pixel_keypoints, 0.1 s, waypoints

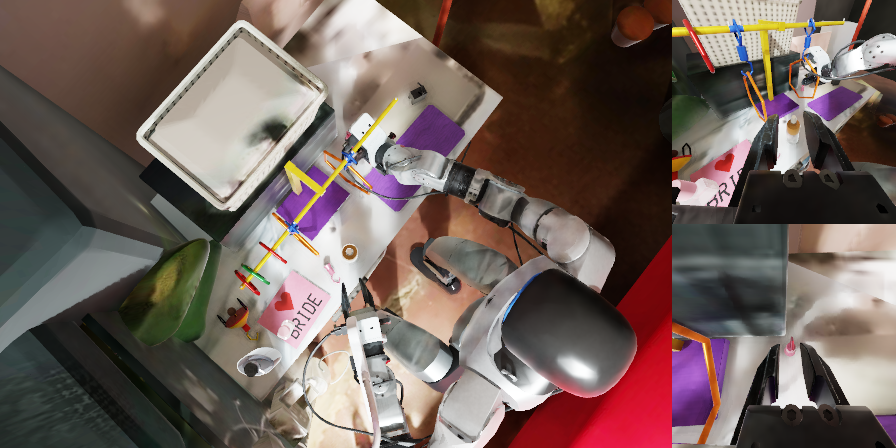R 34 -182 1156, -58 -43 70, 67 -74 11, 20. L 30 112 996, -24 -90 38, 97 -24 3, 24. Camera 1170, 0 -14 -99

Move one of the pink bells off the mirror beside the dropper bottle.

R551396507507379505521356506 L534690500530588500504598501
